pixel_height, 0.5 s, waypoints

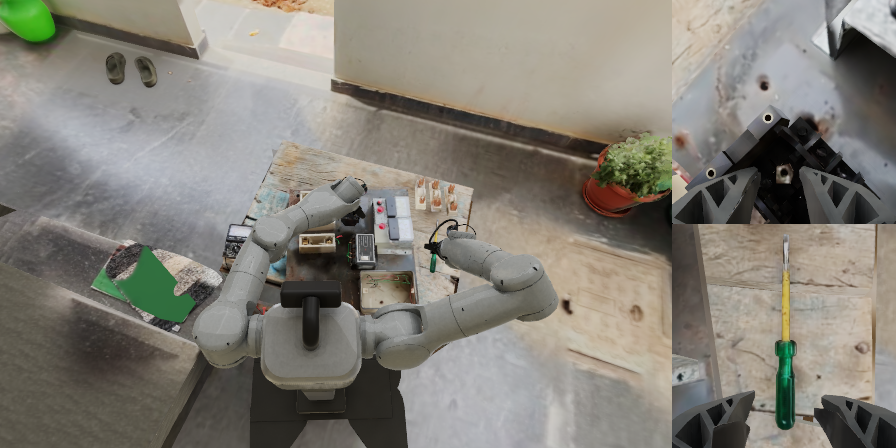R 386 1249 537, 8 92 39, 98 0 -21, 40. L 81 1311 747, 12 93 34, 67 17 -72, 22. Camera 1382, 1 89 46, 100 -2 0

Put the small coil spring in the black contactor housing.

R442252133500500500499 L348204114497505500500
